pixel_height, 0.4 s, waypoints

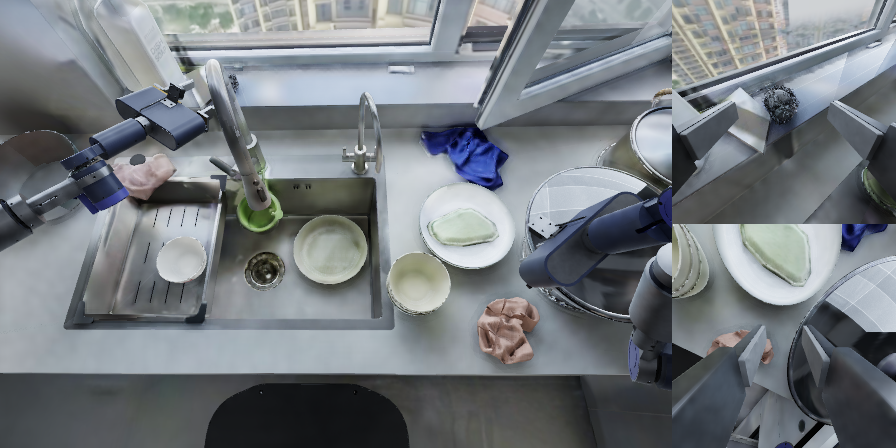R 328 600 211, 4 98 21, 78 -16 61, 33. L -322 622 618, 47 35 81, 83 12 -54, 87. Camera 965, -3 91 42, 100 3 0

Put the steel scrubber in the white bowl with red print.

R536255365500500500501 L224084335506491498501
